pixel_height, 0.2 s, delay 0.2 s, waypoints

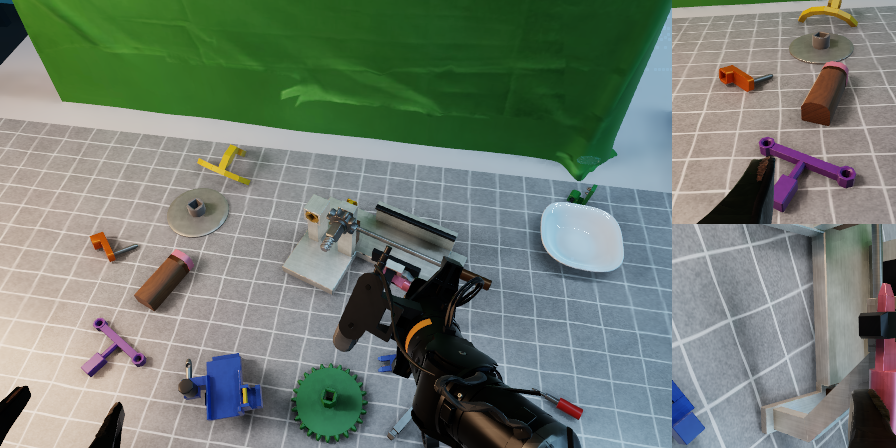R 101 547 278, 3 66 75, 38 -70 61, 13. L -292 539 135, 12 29 95, 98 9 -15, 100. Camera 661, 0 82 58, 100 0 0

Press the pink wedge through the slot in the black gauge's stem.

R410290115499501499487 L065411122
